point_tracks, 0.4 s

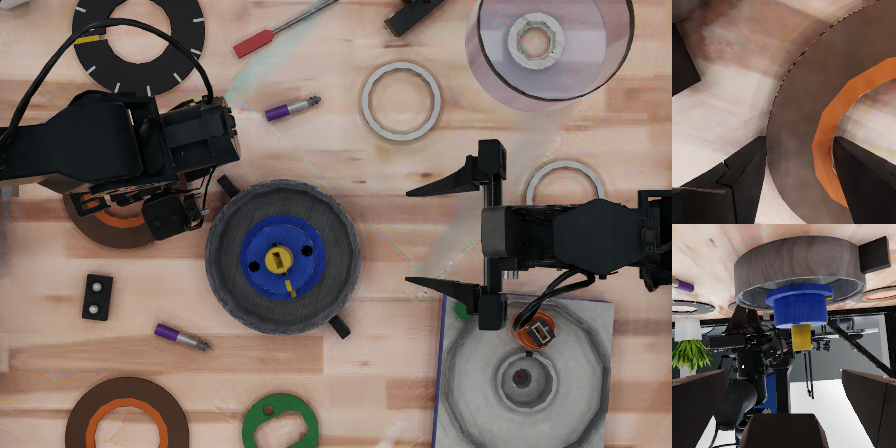R 83 12 727, -94 1 35, -1 100 -7, 80. L -196 -65 837, -1 -1 100, -94 35 -1, 35. Camera 856, 0 0 -100
0: (542.1, 234.9, 0.685)
1: (418.5, 186.3, 0.730)
2: (417.9, 285.3, 0.723)
10: (140.0, 159.2, 0.717)
11: (144.6, 176.1, 0.837)
12: (189.2, 159.5, 0.838)

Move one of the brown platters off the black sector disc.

0: (542.1, 234.8, 0.685)
1: (418.5, 186.1, 0.730)
2: (417.8, 285.4, 0.723)
10: (140.5, 158.1, 0.721)
11: (160.0, 170.0, 0.841)
12: (176.1, 164.0, 0.841)
